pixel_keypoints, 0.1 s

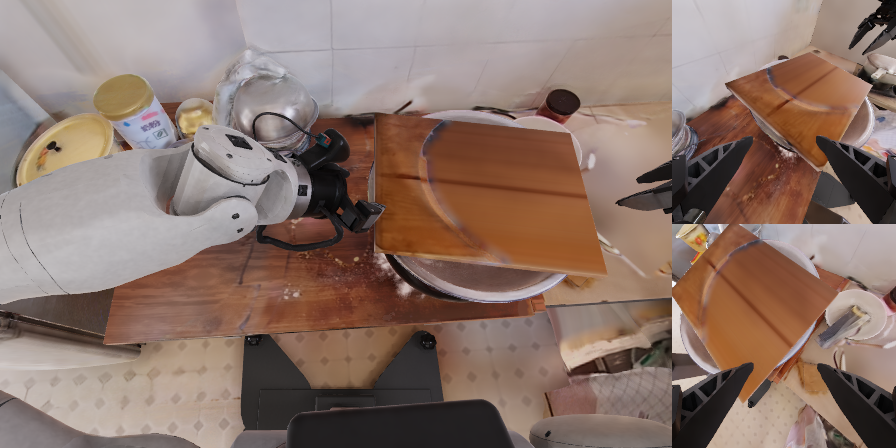R 474 -48 546, -40 19 90, 75 -49 44, 82. L 37 -50 542, 63 -5 78, 61 66 -45, 82. Camera 784, 0 -43 -90

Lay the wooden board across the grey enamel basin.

done
